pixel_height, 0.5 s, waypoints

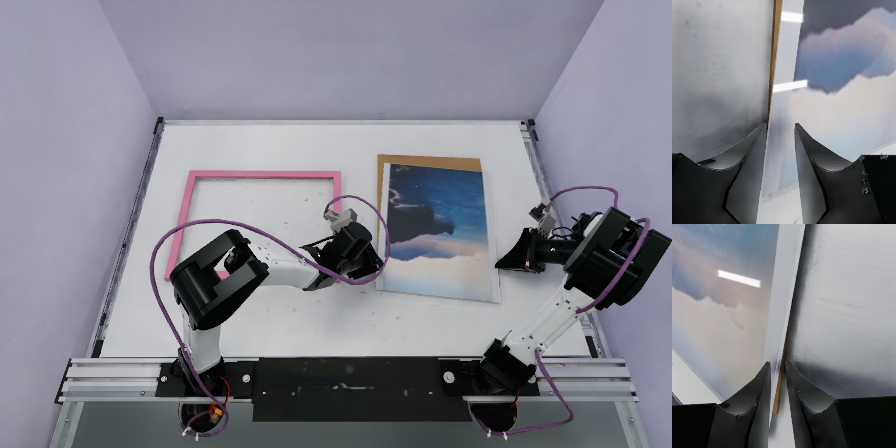R 415 916 428, -67 63 38, 71 70 9, 10. L 102 912 424, 53 66 53, 77 -64 4, 20. Camera 934, 0 86 51, 100 0 0

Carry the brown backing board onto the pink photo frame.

R505260033495497500511 L373263034499499501499
